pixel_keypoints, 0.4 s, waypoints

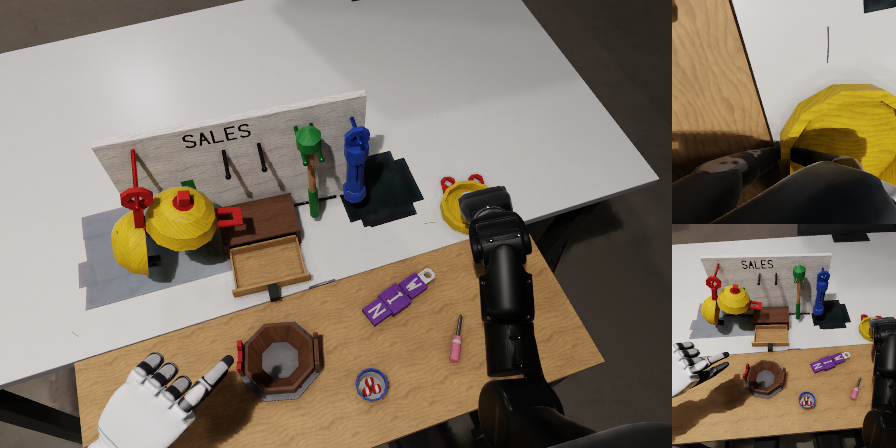R 248 12 977, -1 46 89, -10 -89 45, 6, tips -30 93 168, -32 127 174, -32 98 117, -52 101 114, -69 103 109. L -126 161 620, 67 -55 49, 29 -42 -86, 44, tips -7 81 174, -7 142 186, 6 98 122, 25 101 123, 44 103 122. Camera 862, 0 -50 -87

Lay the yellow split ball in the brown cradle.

R656454489640513491637498488 L306813520397690521391706514
